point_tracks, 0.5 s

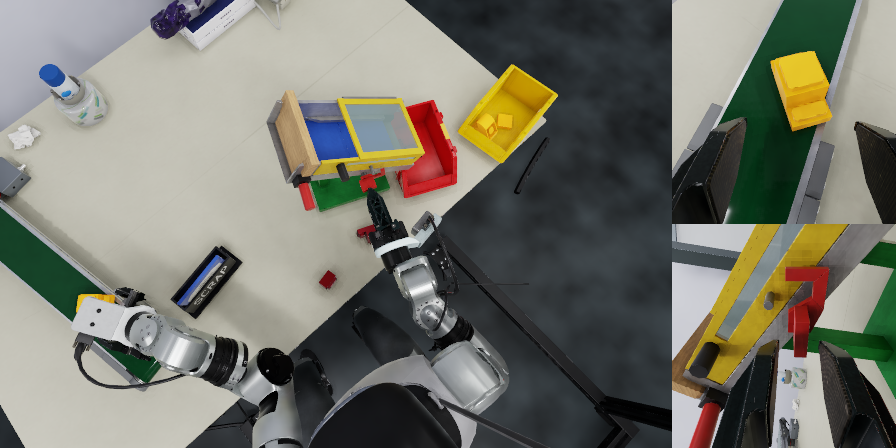R 63 -48 721, -33 -91 25, 12 22 97, 23. L -382 148 698, -79 -10 60, 31 -92 25, 61. Camera 823, 0 -26 -96
0: (397.6, 260.4, 0.692)
1: (371.6, 192.6, 0.701)
2: (372.5, 199.6, 0.742)
10: (146.2, 330.1, 0.626)
11: (120.1, 288.8, 0.708)
12: (98.5, 335.3, 0.688)

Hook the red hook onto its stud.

0: (394.0, 252.2, 0.695)
1: (368.6, 184.8, 0.705)
2: (369.9, 192.1, 0.746)
10: (146.3, 330.1, 0.626)
11: (120.2, 288.5, 0.709)
12: (98.4, 335.5, 0.688)
